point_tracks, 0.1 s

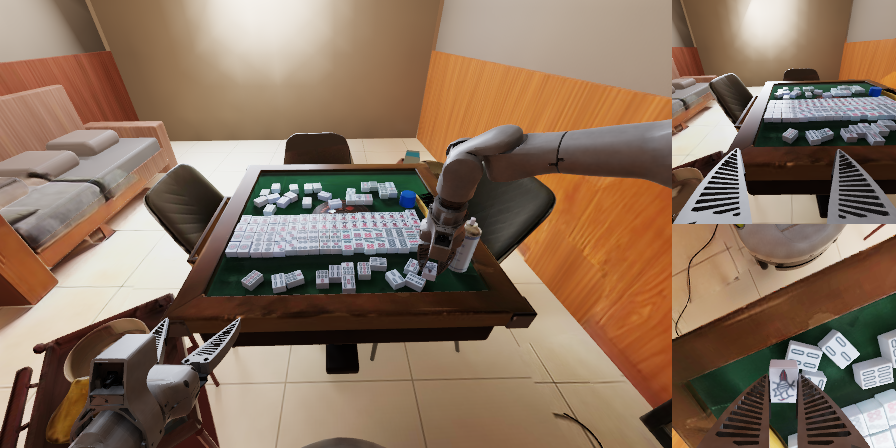R 263 121 752, 6 70 71, -93 -22 30, 34. L -245 186 496, -3 -25 97, 100 1 3, 119. Base. Camera 583, 0 -81 -59
0: (439.7, 238.8, 0.667)
1: (440.9, 270.2, 0.744)
2: (420.7, 264.9, 0.761)
10: (163.1, 377.6, 0.380)
11: (240.1, 325.4, 0.498)
12: (163.4, 325.6, 0.494)
base: (0.000, 0.000, 0.000)

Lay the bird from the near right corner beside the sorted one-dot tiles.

0: (428.0, 240.9, 0.661)
1: (429.8, 272.7, 0.737)
2: (411.8, 267.3, 0.754)
10: (163.2, 377.7, 0.380)
11: (240.1, 325.5, 0.498)
12: (163.5, 325.7, 0.494)
base: (0.000, 0.000, 0.001)
